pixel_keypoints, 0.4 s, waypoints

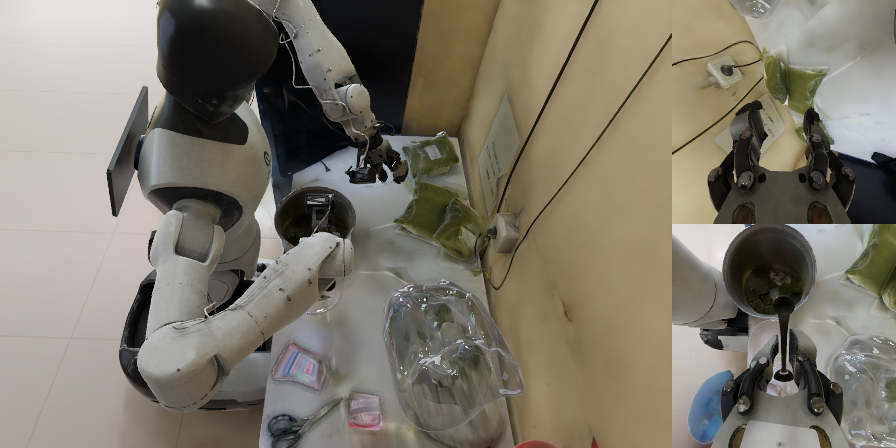R -20 47 1081, 0 -9 100, 100 -1 0, 14. L 156 -127 1188, 53 69 49, -68 0 73, 53. Camera 1147, 1 -59 -81

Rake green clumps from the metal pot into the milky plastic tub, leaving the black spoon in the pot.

R491539500488529500496528500 L535388531534439537561432557
